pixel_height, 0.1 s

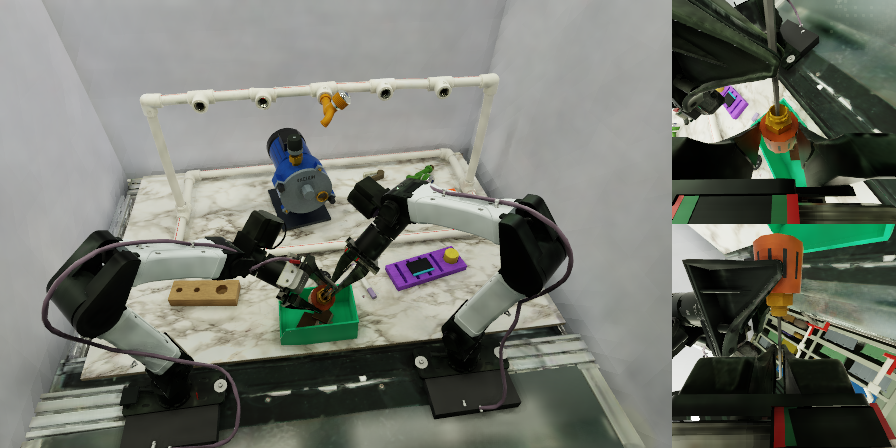R -3 671 514, -65 62 -44, 75 45 -49, 5. L -31 747 544, 89 36 -27, -41 37 -83, 52. Camera 886, 0 70 72, 100 0 0

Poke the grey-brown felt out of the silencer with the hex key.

R332287199502500500495 L321297139500500500459
